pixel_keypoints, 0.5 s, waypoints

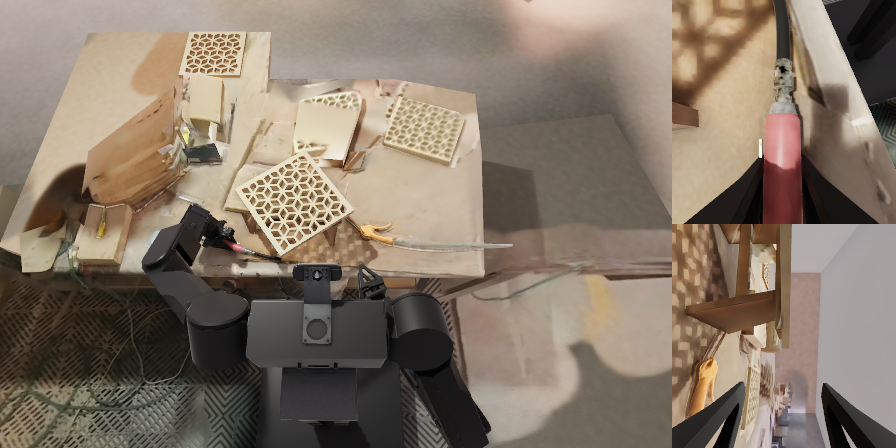R 78 144 1232, -42 -80 42, 0 -46 -89, 59. L -374 78 1469, 56 53 63, -31 85 -44, 27. Camera 1359, -1 -46 -89

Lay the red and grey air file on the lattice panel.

R544624500525579503526563497 L369505485393535490396528482
